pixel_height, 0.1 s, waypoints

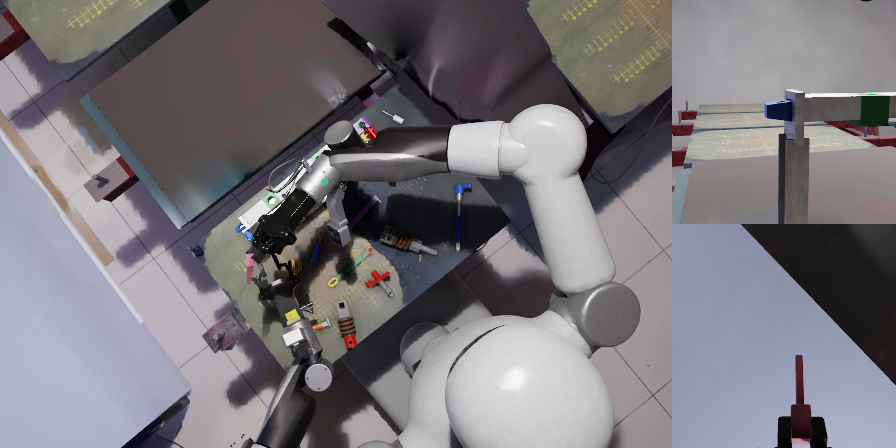R -137 982 29, -63 -11 -77, 61 -68 -40, 11. L -143 1209 10, -43 1 90, 90 -2 43, 28. Camera 1302, 0 100 8, 100 0 0

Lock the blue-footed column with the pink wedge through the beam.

R252244310535491502489 L269265093500500501499
